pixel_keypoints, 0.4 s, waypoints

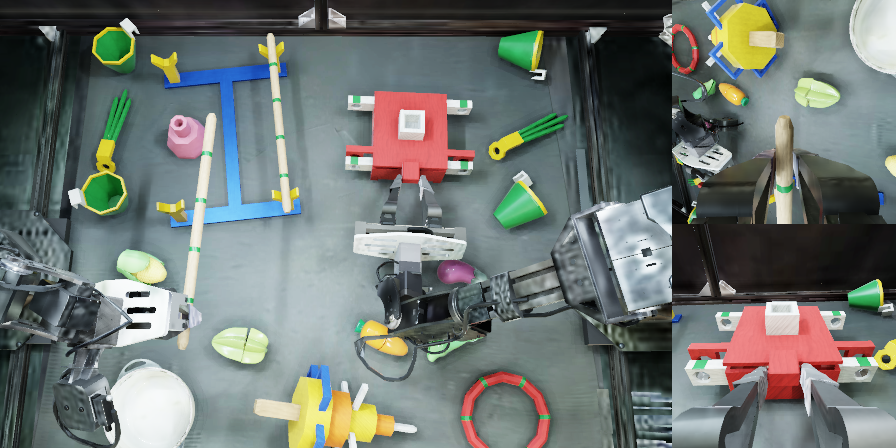R 108 -60 879, 7 -83 55, 100 7 -2, 24. L -170 108 698, 47 26 84, -88 7 47, 9. Camera 908, 0 -26 -97

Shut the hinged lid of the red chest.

R577537487563442506590444505 L270616499346639496359639502
